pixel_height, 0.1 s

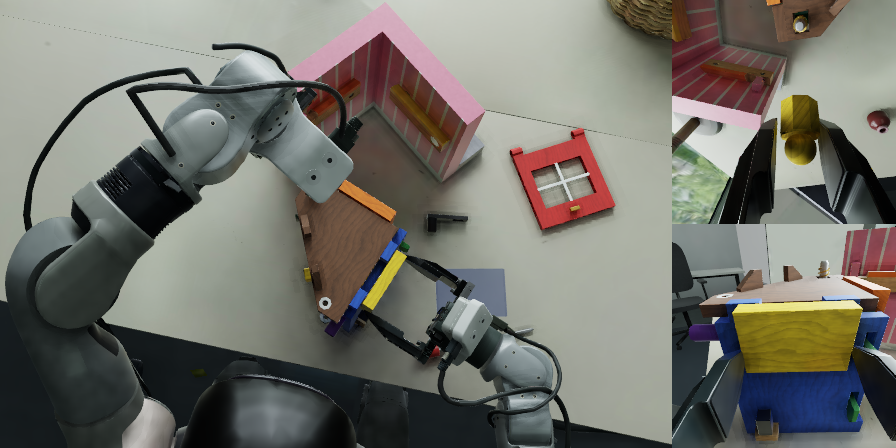R 61 817 137, -84 -2 55, 55 2 84, 71. L -62 676 265, 2 98 19, -68 15 -72, 25. Camera 936, 0 97 25, 100 0 0

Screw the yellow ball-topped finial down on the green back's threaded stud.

R389289119500500500460 L276141259500500501475
